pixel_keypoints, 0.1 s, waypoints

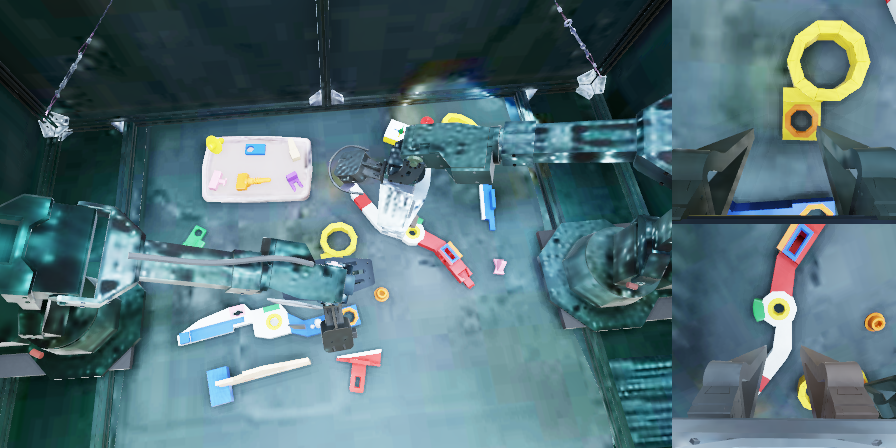R 121 -20 751, 6 38 92, -34 88 -34, 31. L -21 88 781, -8 6 100, 99 -15 8, 55. Camera 795, -1 -37 -93

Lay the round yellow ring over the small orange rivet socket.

R576426482571454487561496484 L500581503518567502477576505
